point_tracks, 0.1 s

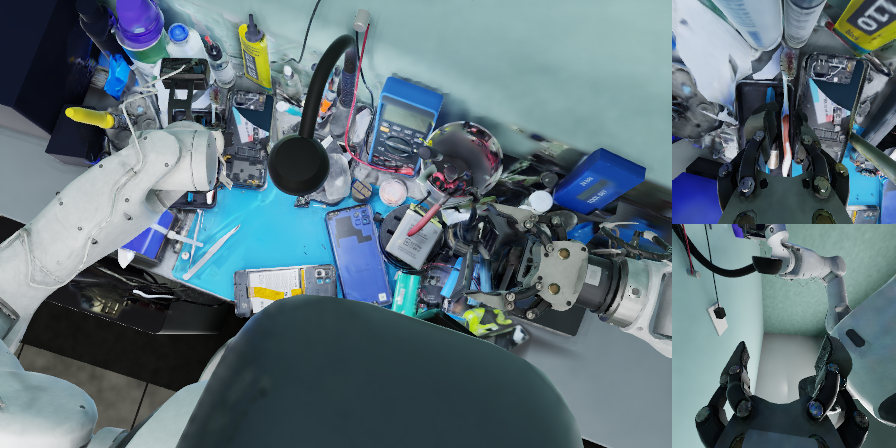R 156 28 680, -95 -28 10, -29 96 -5, 96. L -208 -152 1009, -1 -30 95, 100 0 1, 19. Camera 1004, 0 -18 -98
0: (583.7, 280.6, 0.667)
1: (490.6, 199.6, 0.683)
2: (461.9, 299.2, 0.677)
10: (194.8, 144.6, 0.894)
11: (221.9, 132.0, 1.009)
12: (198.3, 131.9, 1.009)

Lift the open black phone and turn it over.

0: (583.7, 280.8, 0.667)
1: (490.8, 199.3, 0.683)
2: (461.8, 299.7, 0.677)
10: (194.4, 142.6, 0.892)
11: (221.5, 129.7, 1.007)
12: (198.0, 129.6, 1.006)
